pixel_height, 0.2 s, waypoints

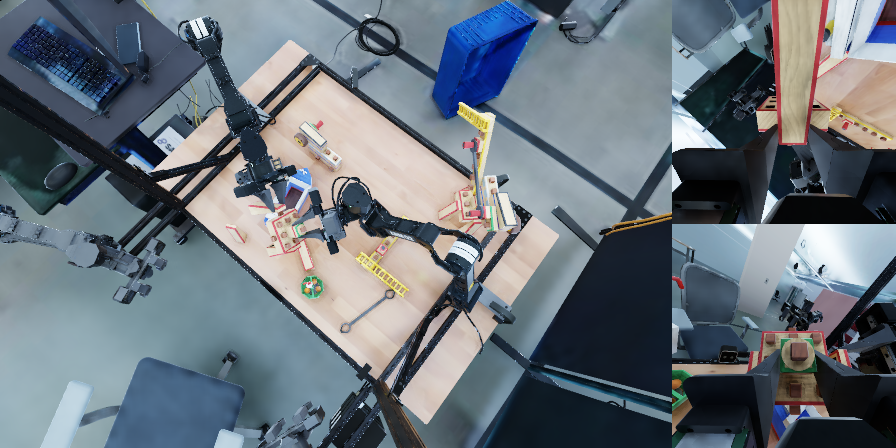R -107 900 208, -95 6 -32, -31 -49 81, 31. L -166 889 273, 31 50 -81, 59 57 57, 31. Camera 1109, 0 97 24, 100 0 0

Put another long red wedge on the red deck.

R298230209501500500469 L278208219499500500469
